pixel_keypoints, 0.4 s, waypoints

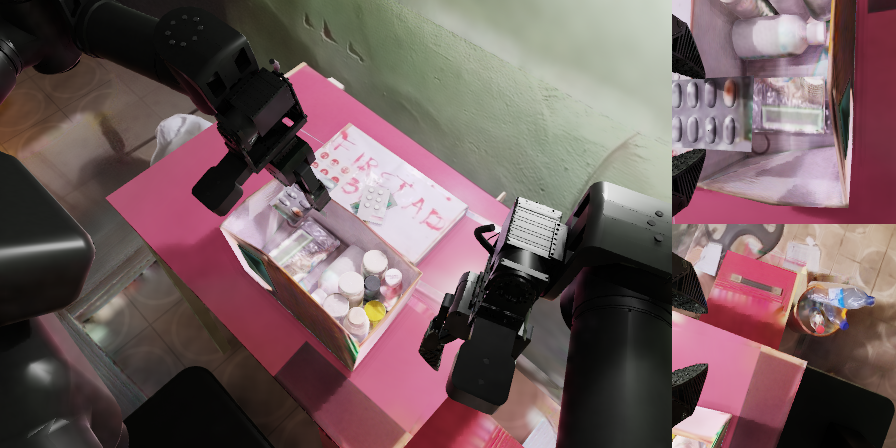R 152 186 653, -6 65 76, -91 -34 22, 44. L -55 -50 853, 15 35 92, -74 -58 35, 60. Camera 876, -1 -51 -86

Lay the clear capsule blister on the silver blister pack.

R646648500647736499594704501 L442447521446474517475511519
